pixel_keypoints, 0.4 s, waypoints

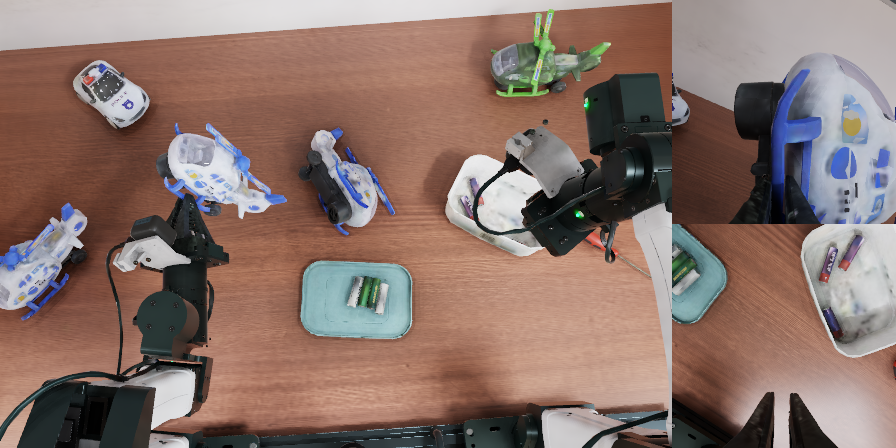R 244 -4 684, -18 17 97, 79 -57 24, 6. L -208 -28 768, -8 -95 30, 90 -20 -40, 5. Camera 900, 0 -32 -95

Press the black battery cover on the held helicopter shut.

R757464500690502501703488499 L345580530331464544327475548
